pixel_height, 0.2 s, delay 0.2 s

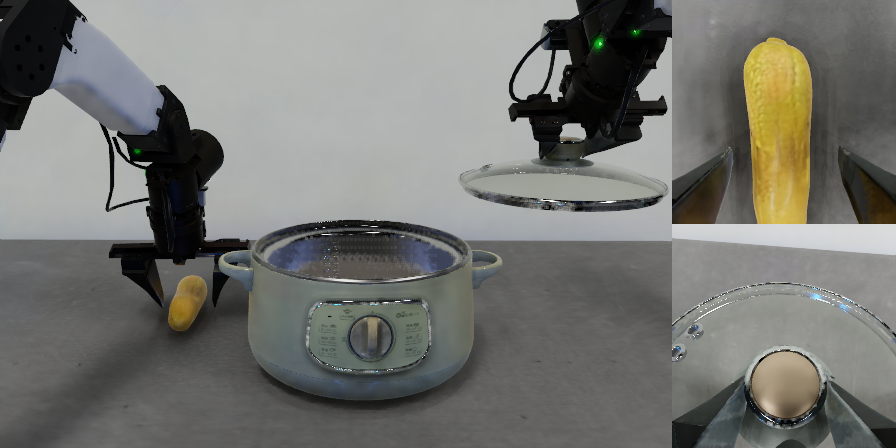R 268 105 776, -2 66 75, 100 -1 4, 46. L -193 305 820, -1 95 32, 100 0 4, 66. Camera 334, 0 24 97, 100 0 0

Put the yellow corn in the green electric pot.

R565150229500500500455 L189305017501500500496
